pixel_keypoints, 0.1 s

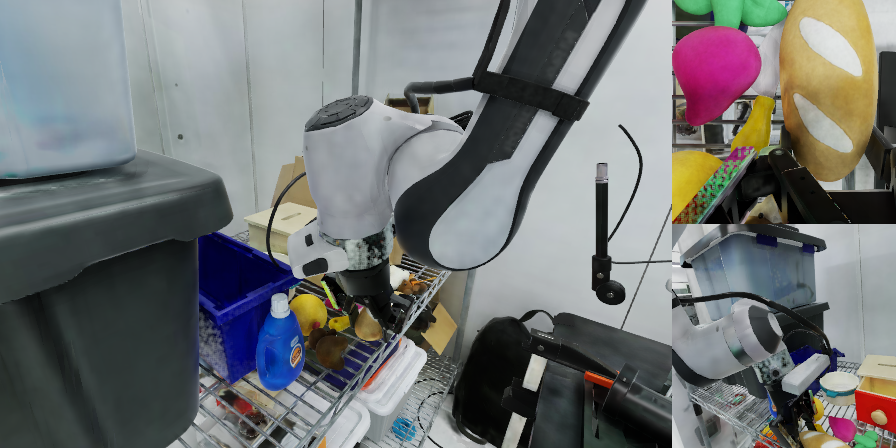R 55 162 526, 15 79 60, 83 22 -51, 54. Camera 364, 2 -93 -36

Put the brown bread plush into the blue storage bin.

R528540480527622461546635497
